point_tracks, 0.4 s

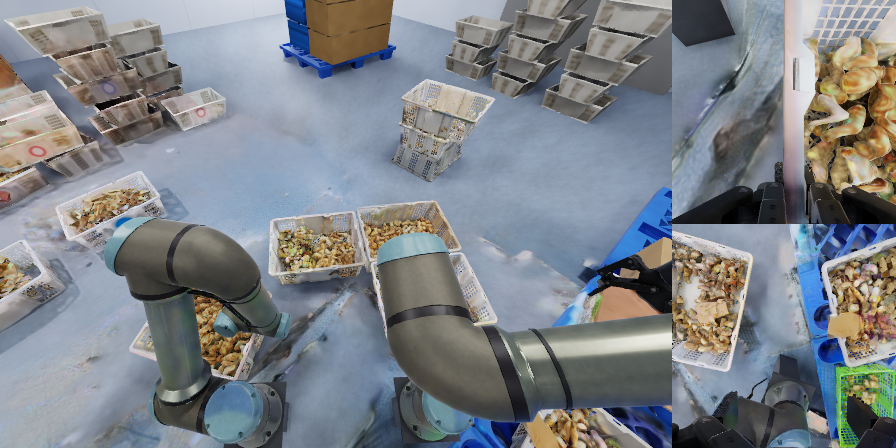R 535 176 486, -18 67 72, 37 72 -58, 88. L -317 434 1038, -5 78 63, -97 -19 16, 16. Camera 1238, -1 -63 -78
0: (688.6, 284.5, 0.399)
1: (588.0, 291.0, 0.517)
2: (644.8, 343.7, 0.454)
10: (254.2, 313.6, 0.963)
11: (254.7, 328.7, 1.041)
12: (262.6, 330.9, 1.035)

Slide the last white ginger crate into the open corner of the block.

0: (688.4, 284.4, 0.399)
1: (588.0, 290.9, 0.517)
2: (644.8, 343.6, 0.454)
10: (255.9, 313.5, 0.960)
11: (258.2, 328.8, 1.038)
12: (262.8, 330.1, 1.034)
